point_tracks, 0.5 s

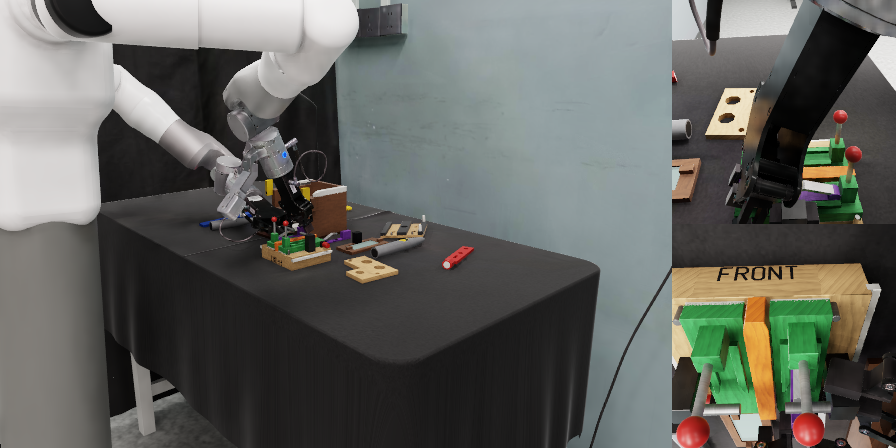R -63 5 1150, 34 80 49, -62 -20 76, 9. L -107 15 1152, 59 49 -64, -78 16 -60, 16. Camera 360, -1 -97 -26
0: (282.8, 177.4, 1.091)
1: (309.5, 227.8, 1.138)
2: (301.2, 224.9, 1.161)
10: (255.2, 204.0, 1.229)
11: (276.9, 232.7, 1.141)
12: (291.5, 229.7, 1.163)

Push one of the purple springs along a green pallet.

0: (279.0, 168.5, 1.082)
1: (308.3, 220.4, 1.124)
2: (295.8, 216.2, 1.158)
10: (255.0, 204.0, 1.228)
11: (280.0, 232.0, 1.146)
12: (288.1, 230.4, 1.158)
